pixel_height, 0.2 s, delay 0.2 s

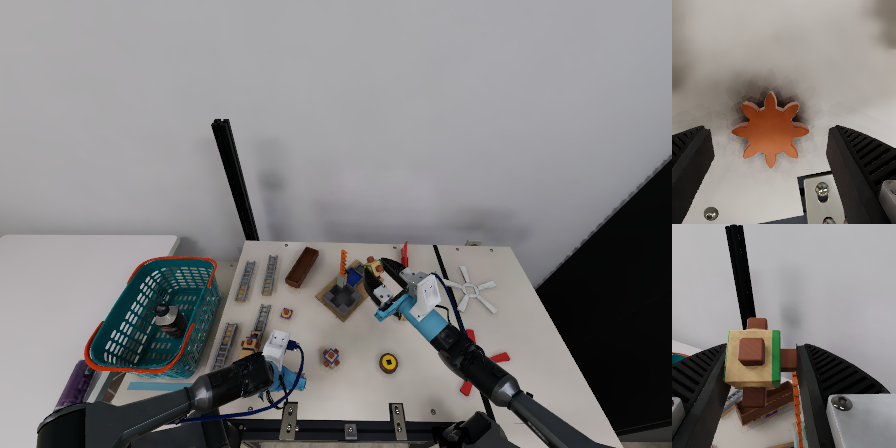R 111 543 388, -61 -6 79, 78 10 62, 43. L -125 811 220, 6 97 25, 98 -1 -21, 76. Camera 853, 2 71 70, 100 -3 0

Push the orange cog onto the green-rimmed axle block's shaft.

R375269307499500500457 L281377026500501499501
